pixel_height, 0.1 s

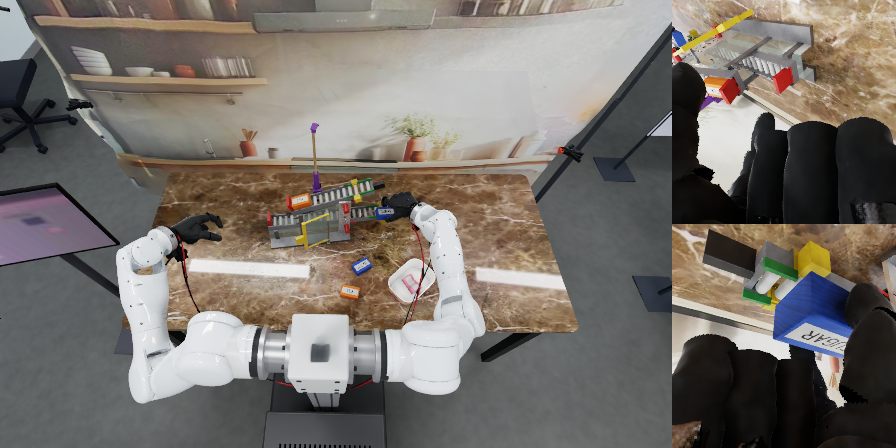R 200 1128 745, -66 75 -2, 11 7 -99, 39, tips 1 -115 211, 10 -170 196, -24 -127 100, -12 -128 91, 9 -120 81. L -372 995 574, 88 47 -1, -21 41 89, 52, tips -39 111 206, -24 173 201, -28 125 101, -16 123 93, 2 118 87. Camera 1264, 0 85 53, 100 0 0

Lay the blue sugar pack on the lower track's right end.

R388210134499500496492t499500500i500500500 L217235269500500500499t500500500i500499500r500500500l500500500
